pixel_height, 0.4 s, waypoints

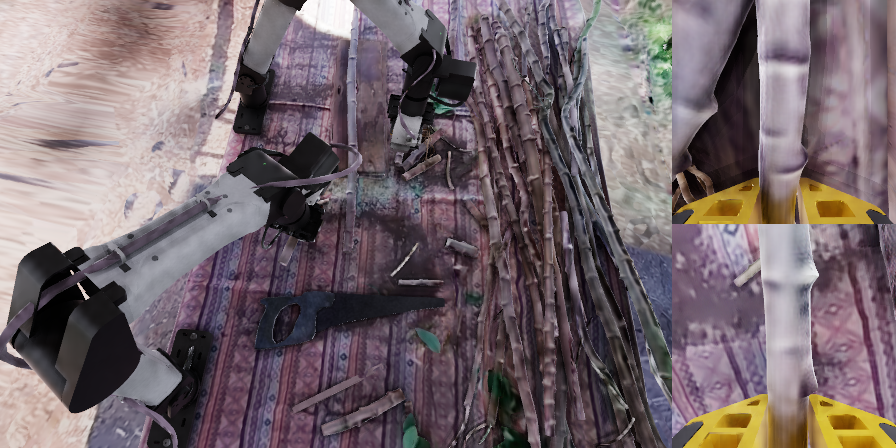R -67 626 240, 6 98 17, 92 1 -39, 16. L 164 710 501, -1 100 -10, -98 1 21, 15. Camera 729, 0 93 36, 100 0 0

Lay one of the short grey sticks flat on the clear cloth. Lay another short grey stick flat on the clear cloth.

R280227089504475498484 L404135018500500500488
